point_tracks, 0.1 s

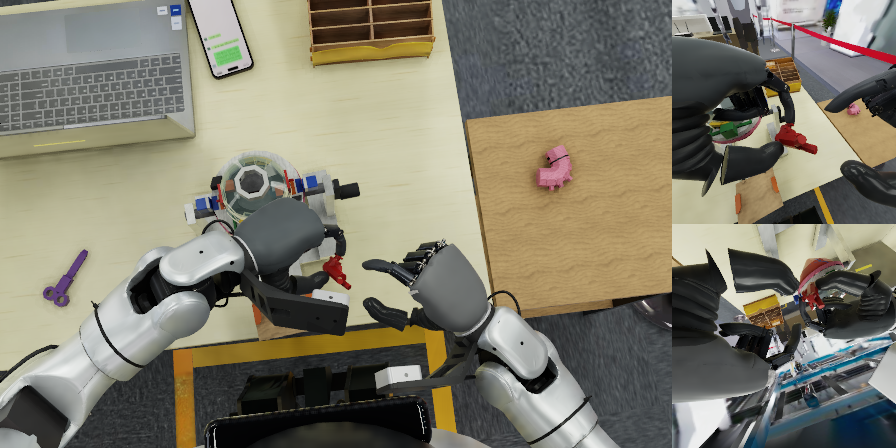R 45 73 959, -86 -26 44, 1 -86 -51, 40, tips 70 88 124, 69 129 145, 46 91 76, 21 106 83, 1 113 79. L -7 53 990, 48 34 81, -50 87 -7, 23, tips 58 -112 95, 57 -140 125, 32 -104 59, 13 -114 66, -8 -116 61. Camera 1233, 0 -20 -98
0: (464.8, 315.0, 0.906)
1: (372.4, 304.0, 0.974)
2: (374.0, 263.4, 0.943)
3: (0.070, 0.088, 0.124)
4: (0.069, 0.129, 0.145)
5: (0.046, 0.091, 0.076)
6: (0.021, 0.106, 0.083)
7: (0.001, 0.113, 0.079)
10: (278.4, 234.6, 0.894)
11: (321.6, 281.0, 0.989)
12: (338.6, 251.4, 0.992)
13: (0.058, -0.112, 0.095)
14: (0.057, -0.140, 0.125)
15: (0.032, -0.104, 0.059)
16: (0.013, -0.114, 0.066)
17: (-0.008, -0.116, 0.061)

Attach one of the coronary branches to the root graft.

0: (461.8, 315.1, 0.906)
1: (370.4, 304.6, 0.975)
2: (370.5, 265.3, 0.944)
10: (285.3, 232.6, 0.894)
11: (333.3, 272.4, 0.989)
12: (341.2, 258.6, 0.990)
13: (0.059, -0.111, 0.096)
14: (0.057, -0.139, 0.125)
